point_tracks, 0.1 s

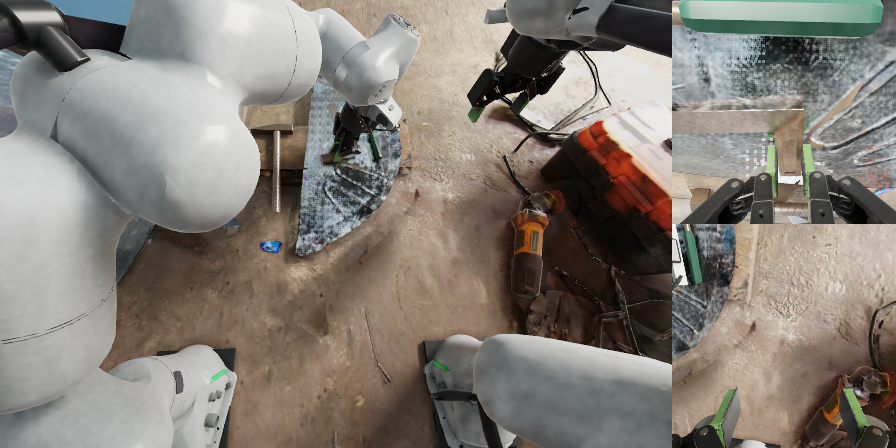R 316 -222 574, -2 38 93, 97 -20 10, 88. L 3 -194 782, -35 46 82, 27 88 -38, 24. Camera 710, 2 -38 -93
0: (532.0, 60.0, 0.463)
1: (468.0, 118.4, 0.568)
2: (516.9, 109.9, 0.579)
10: (354.4, 120.3, 0.684)
11: (339.1, 159.7, 0.774)
12: (334.8, 147.1, 0.790)

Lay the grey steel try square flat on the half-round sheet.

0: (532.0, 60.1, 0.462)
1: (468.1, 118.4, 0.568)
2: (516.9, 109.9, 0.579)
10: (354.4, 119.2, 0.686)
11: (340.6, 162.1, 0.772)
12: (333.6, 141.7, 0.798)
